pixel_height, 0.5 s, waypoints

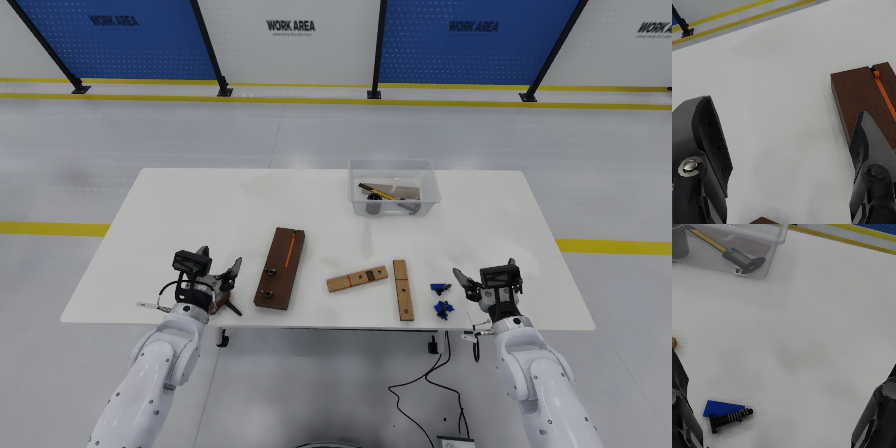R 345 628 305, -7 16 98, 98 -19 10, 119. L -280 624 329, 19 14 97, 96 19 -21, 77. Camera 808, -1 83 56, 100 1 0

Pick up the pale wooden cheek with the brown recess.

R458288097433493503500 L283264128458548528475
